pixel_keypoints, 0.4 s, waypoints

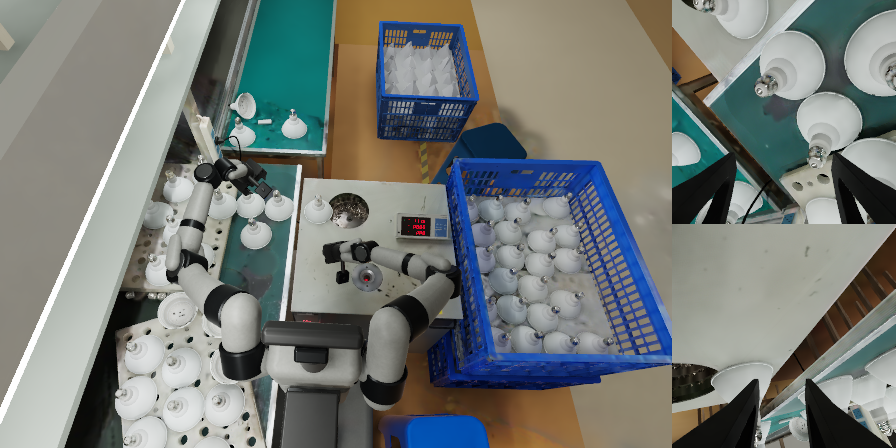R -30 102 1378, -44 5 90, -88 15 -44, 28. L -274 -136 1299, 20 26 95, -66 75 -7, 60. Camera 1354, 2 -51 -86

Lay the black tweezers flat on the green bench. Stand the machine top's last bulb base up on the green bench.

R560545519554544520540553524 L406421500413456500430427500
